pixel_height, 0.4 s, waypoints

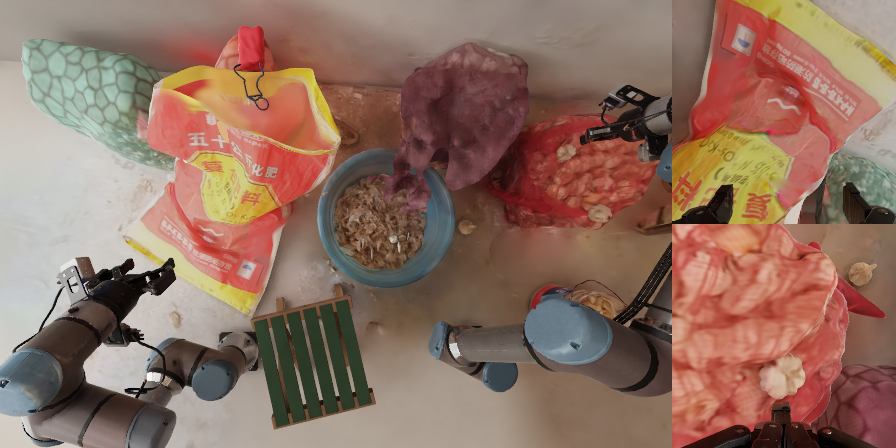R 690 740 268, -1 100 9, -99 0 -11, 1. L -414 656 -55, 0 88 48, -100 0 0, 87. Camera 1095, 1 100 5, 100 -1 0

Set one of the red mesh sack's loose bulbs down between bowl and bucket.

R584144348500502500540
